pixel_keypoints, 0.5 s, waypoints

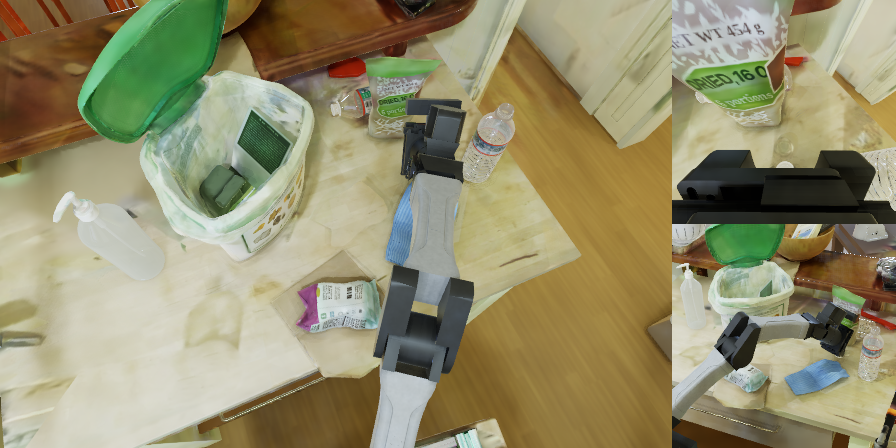R 164 -125 887, 1 -39 92, 100 2 0, 25. Camera 769, 0 -44 -90

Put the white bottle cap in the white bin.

R567460268537423294557418297
